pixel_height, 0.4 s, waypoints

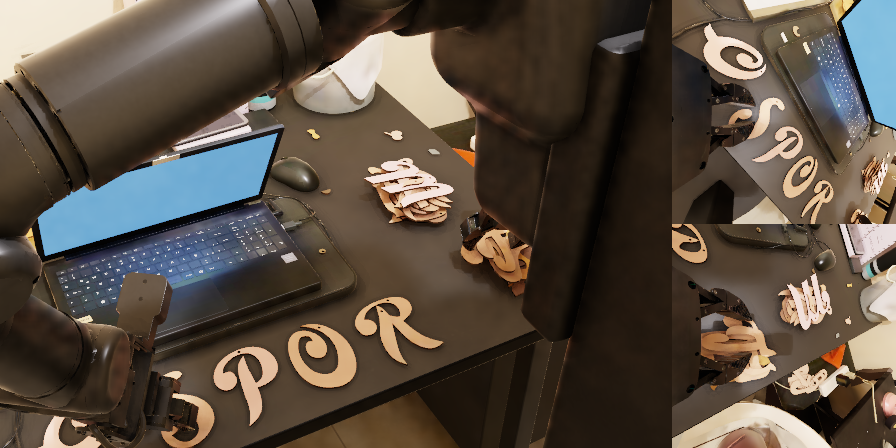R 239 803 1008, -15 86 48, 98 8 16, 62. L -207 818 676, 7 85 53, 99 1 -14, 29. Camera 838, 0 61 79, 100 0 0

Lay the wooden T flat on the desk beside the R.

R491241034500500500461 L169417020500500500501
